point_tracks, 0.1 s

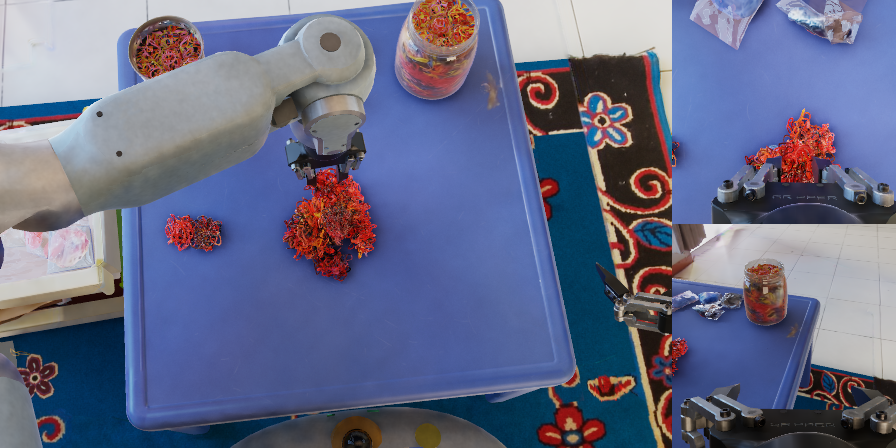R 338 27 833, -30 -55 78, 93 -34 12, 104. L -13 -57 968, -1 29 96, 98 -18 6, 29. Camera 994, 0 -30 -96
0: (711.4, 316.7, 0.740)
1: (588.0, 266.8, 0.826)
2: (685.3, 228.9, 0.841)
10: (325.5, 144.0, 0.853)
11: (344.6, 177.2, 0.970)
12: (307.6, 183.8, 0.967)

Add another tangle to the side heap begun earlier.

10: (302.9, 178.2, 0.828)
11: (321.7, 209.8, 0.943)
12: (292.2, 213.9, 0.941)
